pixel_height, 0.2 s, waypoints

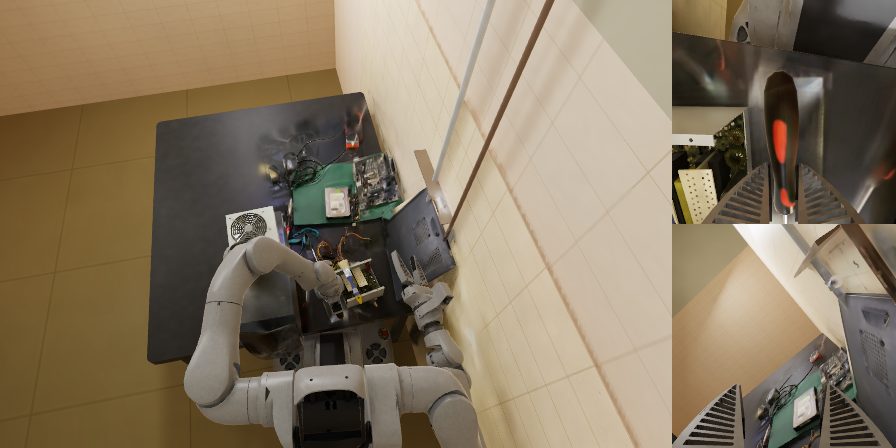R 199 1215 583, -25 11 96, 75 65 12, 78. L -43 1500 564, 3 98 19, -94 10 -34, 24. Camera 1537, -2 86 51, 100 2 0

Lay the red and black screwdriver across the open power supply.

R404258322500500500499 L332298040499499503490
